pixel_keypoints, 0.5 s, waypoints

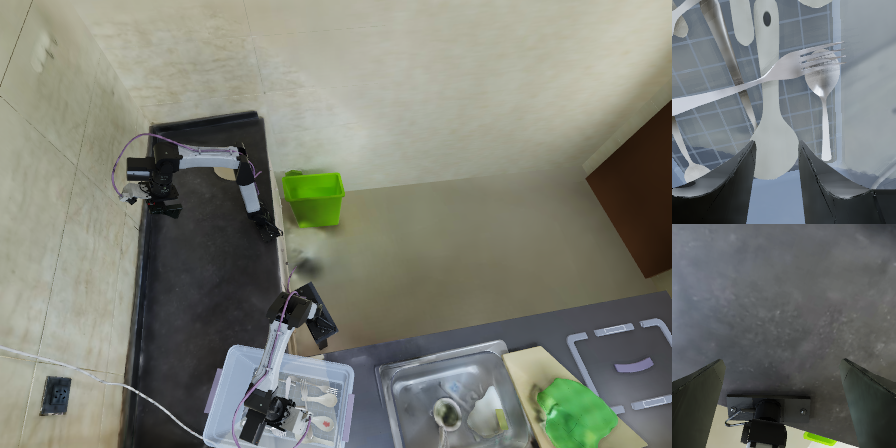R -586 -60 1235, -40 63 66, -52 -75 41, 87. L -200 607 1131, 21 62 75, -34 77 -54, 31. Camera 1363, 0 -46 -89

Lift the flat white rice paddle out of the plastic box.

R339439500 L428768516439790517444770512
